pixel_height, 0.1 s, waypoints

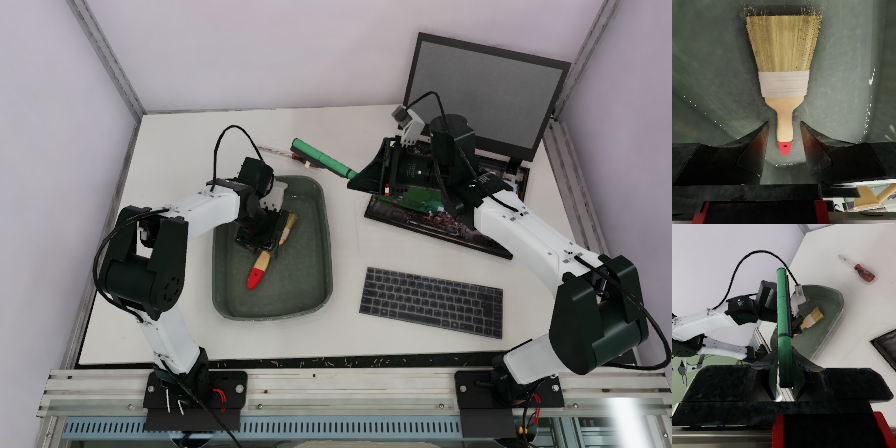R 16 692 504, -88 27 40, 46 72 51, 18. L -192 933 490, 15 97 21, 94 -7 -33, 48. Camera 958, -3 86 51, 100 3 0

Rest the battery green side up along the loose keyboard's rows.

R356181266500500500482 L254245097515546497499
